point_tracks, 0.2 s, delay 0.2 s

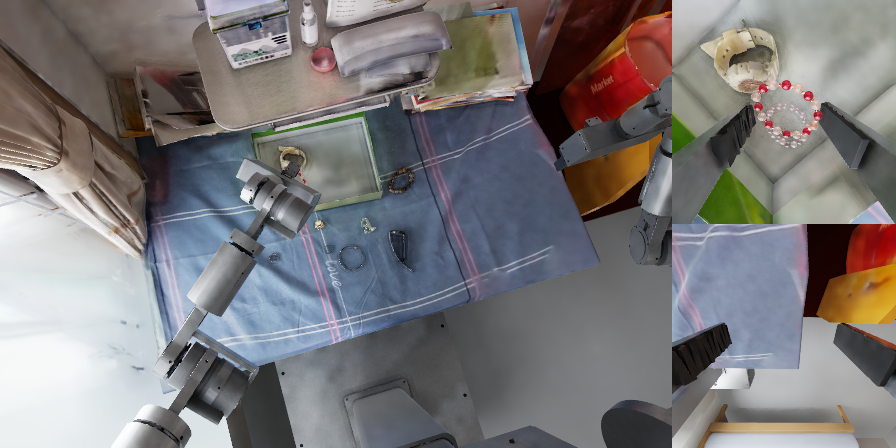R 513 -138 1048, 1 20 98, 95 -30 5, 96. L -99 -94 1190, 16 -10 98, 88 47 -9, 59. Camera 1198, 0 -20 -98
0: (613.1, 136.9, 0.930)
1: (556.5, 166.1, 1.045)
2: (608.0, 149.8, 1.051)
10: (280.7, 185.5, 1.072)
11: (308.9, 192.0, 1.186)
12: (279.9, 176.5, 1.193)

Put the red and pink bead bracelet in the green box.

10: (281.1, 186.7, 1.080)
11: (301.4, 189.0, 1.197)
12: (287.7, 181.6, 1.200)
